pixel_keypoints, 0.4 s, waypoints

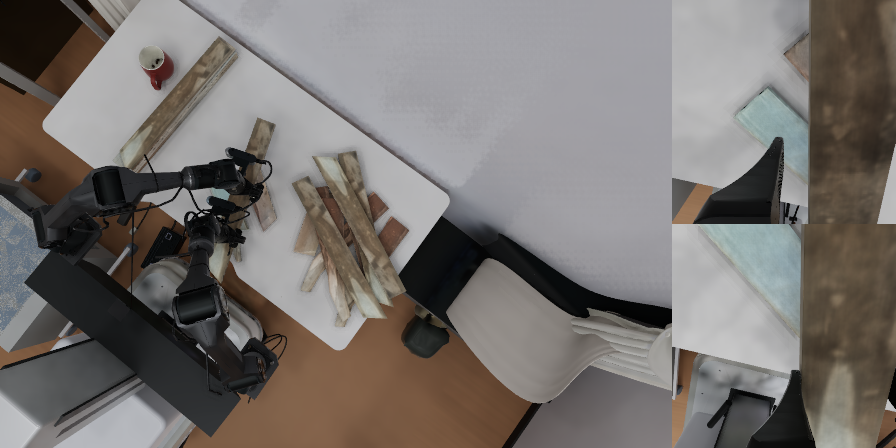R -320 30 1338, 1 10 100, 95 31 -4, 62. L -279 -104 1342, -2 9 100, 94 33 -1, 89. Camera 1443, 0 -8 -100

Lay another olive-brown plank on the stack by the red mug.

R380508497384510497397516498 L397437501425458501387439502
